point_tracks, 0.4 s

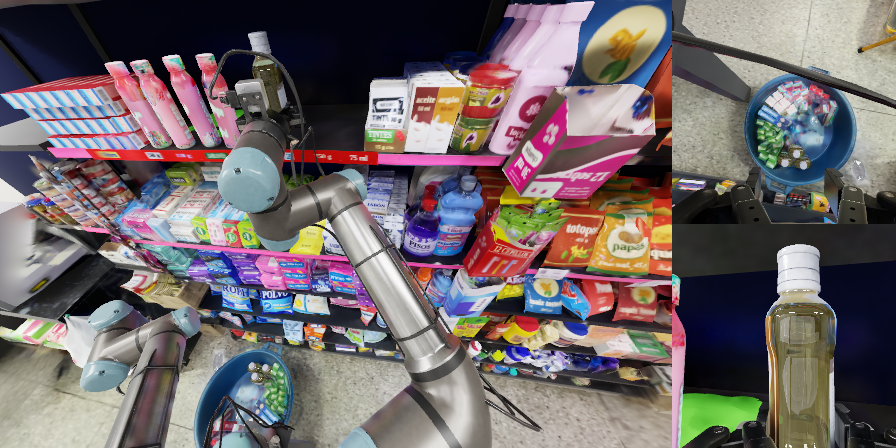R -138 -266 509, -7 -70 71, 99 -10 -1, 52. L -533 465 738, 11 78 62, -99 6 10, 56. Camera 1773, -8 -71 -70
0: (268.9, 129.9, 0.424)
1: (261.2, 111.2, 0.510)
2: (292.0, 107.8, 0.509)
10: (155.8, 346.8, 0.664)
11: (167.6, 362.1, 0.742)
12: (188.4, 362.0, 0.735)

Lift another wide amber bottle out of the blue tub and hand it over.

0: (268.8, 129.3, 0.423)
1: (269.4, 109.7, 0.508)
2: (283.8, 108.2, 0.508)
10: (190.7, 336.2, 0.845)
11: (193.6, 359.2, 0.890)
12: (211.9, 356.0, 0.889)
